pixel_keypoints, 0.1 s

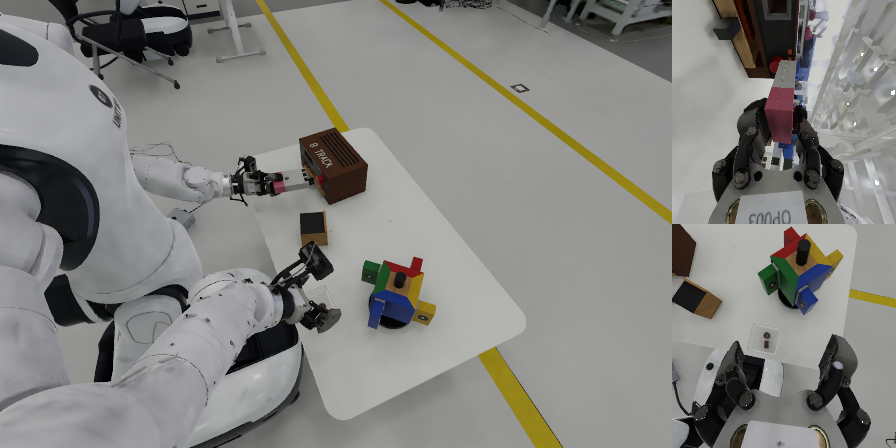R -28 161 699, 62 8 78, 57 64 -52, 110. L -184 -136 1060, 98 -8 20, 11 -64 -76, 28. Camera 865, 0 -62 -78

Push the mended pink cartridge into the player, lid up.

R446620500470577502505649497 L404432517442422527441432515
